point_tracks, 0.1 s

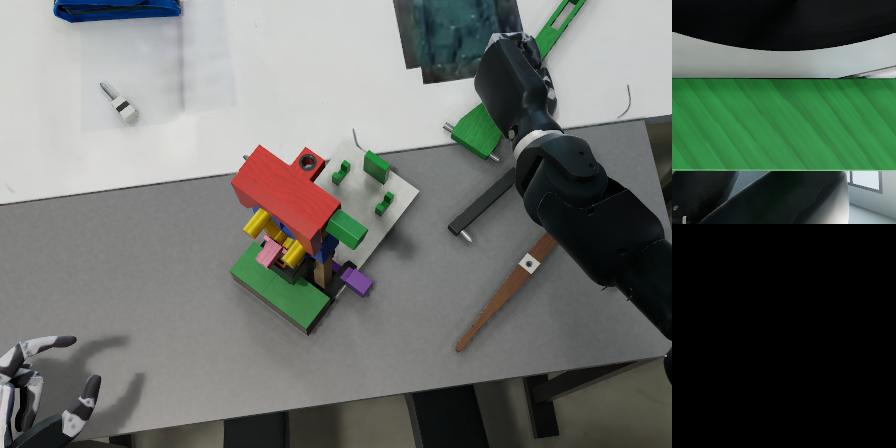R 229 -191 1105, 51 -54 67, -81 -56 16, 36, tips 20 90 174, 22 144 191, 2 93 123, -16 98 125, -34 101 121. L -236 129 858, 83 -51 23, -44 -84 -31, 36, tips 11 89 170, 14 144 182, 20 94 118, 37 92 111, 53 94 119. Camera 1018, 0 -27 -96
0: (487.4, 110.9, 1.025)
1: (547.6, 77.3, 1.101)
2: (507.8, 52.2, 1.110)
3: (0.020, 0.090, 0.174)
4: (0.022, 0.144, 0.191)
5: (0.002, 0.093, 0.123)
6: (-0.016, 0.098, 0.125)
7: (-0.034, 0.101, 0.121)
10: (-37.4, 436.3, 0.831)
11: (65.6, 339.1, 0.849)
12: (97.0, 386.9, 0.867)
13: (0.011, 0.089, 0.170)
14: (0.014, 0.144, 0.182)
15: (0.020, 0.094, 0.118)
16: (0.037, 0.092, 0.111)
17: (0.053, 0.094, 0.119)

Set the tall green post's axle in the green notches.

0: (486.1, 110.3, 1.026)
1: (547.9, 77.7, 1.101)
2: (505.2, 50.8, 1.111)
3: (0.020, 0.090, 0.173)
10: (-37.3, 436.3, 0.831)
11: (64.5, 337.4, 0.849)
12: (98.1, 388.5, 0.867)
